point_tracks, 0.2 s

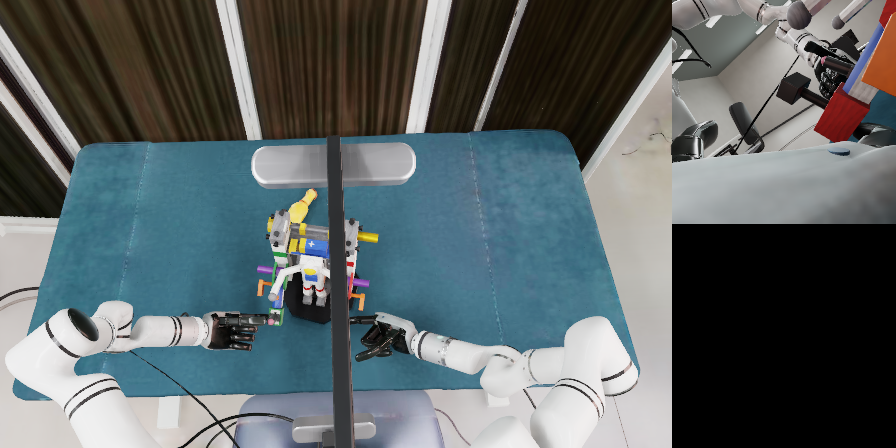R 28 248 1139, -94 6 -33, -33 -37 87, 104, tips -15 69 143, -23 160 147, -24 69 86, -40 74 74, -55 78 62. L -141 203 1147, 98 -17 -14, 16 14 98, 100, tips -10 68 142, 0 157 149, 10 72 83, 28 75 80, 45 79 71. Camera 1238, -1 -49 -87
0: (401.3, 335.0, 1.179)
1: (360.7, 359.8, 1.086)
2: (339.6, 326.8, 1.193)
3: (-0.015, 0.069, 0.143)
4: (-0.023, 0.160, 0.147)
5: (-0.024, 0.069, 0.086)
6: (-0.040, 0.074, 0.074)
7: (-0.055, 0.078, 0.062)
10: (215.2, 328.7, 1.163)
11: (276.7, 319.6, 1.205)
12: (260.6, 321.7, 1.088)
13: (-0.010, 0.068, 0.142)
14: (0.000, 0.157, 0.149)
15: (0.010, 0.072, 0.083)
16: (0.028, 0.075, 0.080)
17: (0.045, 0.079, 0.071)

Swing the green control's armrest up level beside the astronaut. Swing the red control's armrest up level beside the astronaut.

0: (402.1, 337.6, 1.154)
1: (361.4, 358.7, 1.056)
2: (338.9, 329.0, 1.168)
3: (-0.015, 0.070, 0.143)
10: (210.6, 330.9, 1.136)
11: (274.0, 320.8, 1.181)
12: (256.3, 323.8, 1.058)
